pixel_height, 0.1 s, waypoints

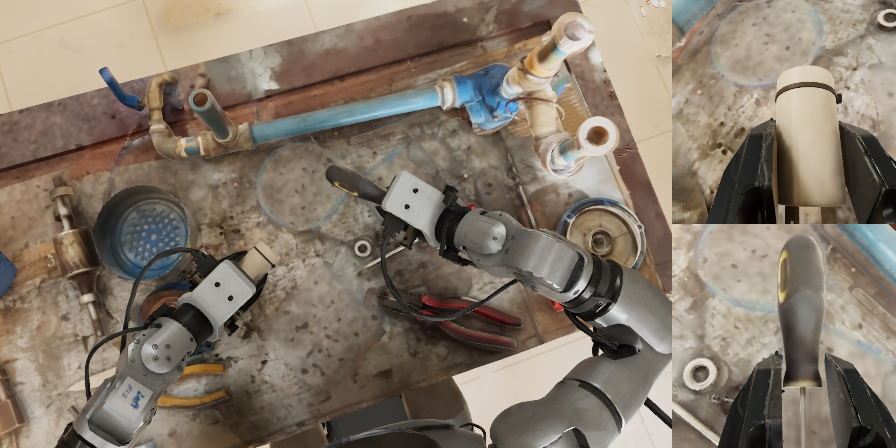R 67 710 174, -62 66 44, 47 -14 87, 22. L -107 709 86, 50 58 64, 70 17 -70, 33. Camera 761, 0 98 20, 100 0 0

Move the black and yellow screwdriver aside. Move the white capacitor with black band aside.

R369197053501487501478 L252273048499512500468
